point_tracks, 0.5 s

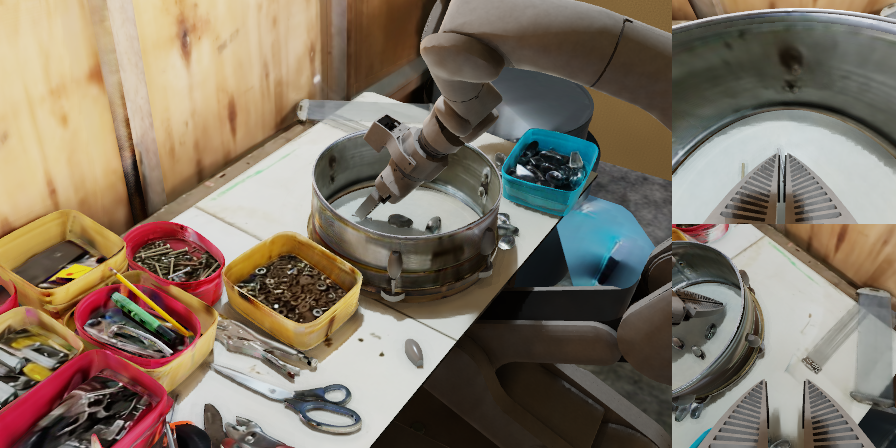R 239 -299 1471, -40 76 51, -15 -60 78, 41. L 52 -23 1412, -44 46 77, 61 -48 63, 5. Camera 881, 0 -79 -61
0: (487.7, 17.2, 1.410)
1: (461.7, 79.3, 1.447)
2: (453.0, 65.6, 1.495)
10: (395.2, 179.8, 1.319)
11: (367.6, 208.7, 1.420)
12: (359.7, 215.0, 1.404)

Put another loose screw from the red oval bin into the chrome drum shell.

0: (487.7, 17.1, 1.410)
1: (461.7, 79.3, 1.447)
2: (452.9, 65.4, 1.496)
10: (394.5, 180.3, 1.320)
11: (369.1, 207.1, 1.425)
12: (357.0, 216.6, 1.401)
